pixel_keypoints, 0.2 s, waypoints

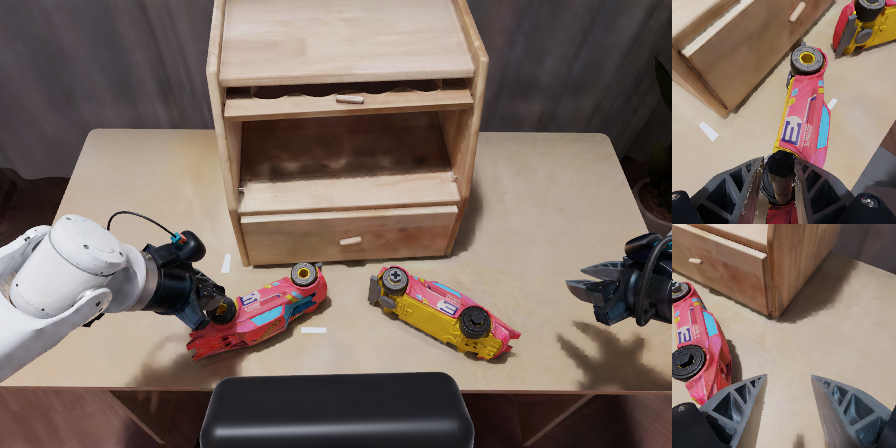R 361 83 758, -43 -5 90, 81 -47 35, 32. L -182 104 775, 42 21 88, 63 63 -45, 19. Camera 853, 1 -58 -81

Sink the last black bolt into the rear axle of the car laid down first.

R828606500734599499758570501 L324588505385608510378594499
